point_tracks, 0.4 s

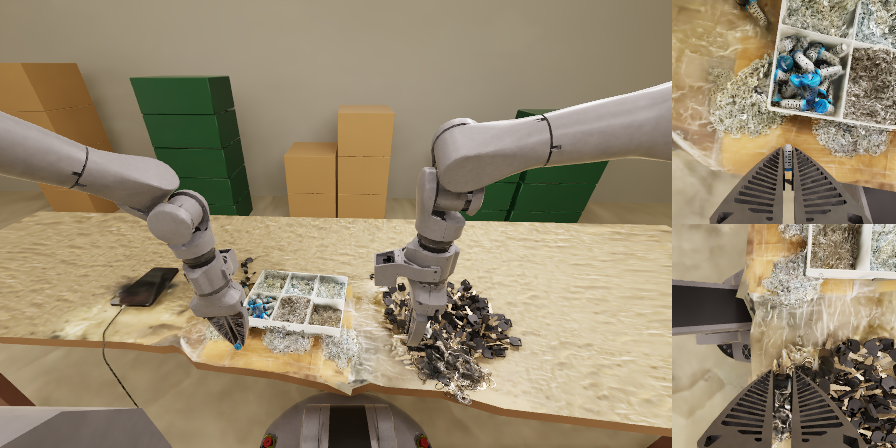R 161 237 579, -1 86 52, 12 -51 85, 22. L -228 271 637, 12 85 51, 99 -10 -5, 10. Base. Camera 590, 0 -86 -51
0: (421.0, 294.4, 0.517)
1: (412.6, 343.7, 0.562)
2: (410.3, 326.7, 0.597)
10: (222.3, 303.1, 0.576)
11: (245.3, 338.6, 0.636)
12: (232.8, 339.6, 0.638)
base: (0.000, 0.000, 0.000)

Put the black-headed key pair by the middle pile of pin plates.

0: (397.4, 295.9, 0.517)
1: (390.9, 344.4, 0.563)
2: (390.4, 329.6, 0.594)
10: (223.3, 307.9, 0.579)
11: (250.3, 342.7, 0.638)
12: (228.7, 344.5, 0.641)
